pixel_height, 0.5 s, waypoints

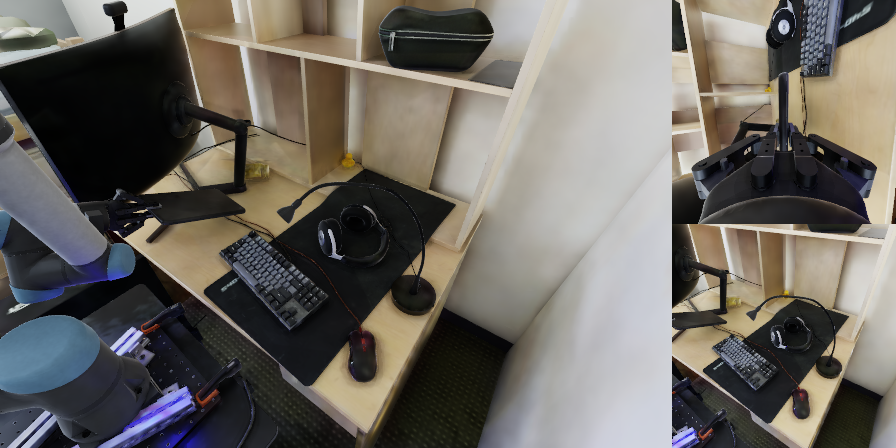R -493 507 629, 62 37 69, -25 93 -28, 13. Camera 697, 0 66 75, 100 0 0

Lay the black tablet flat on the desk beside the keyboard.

R158238102500499500487
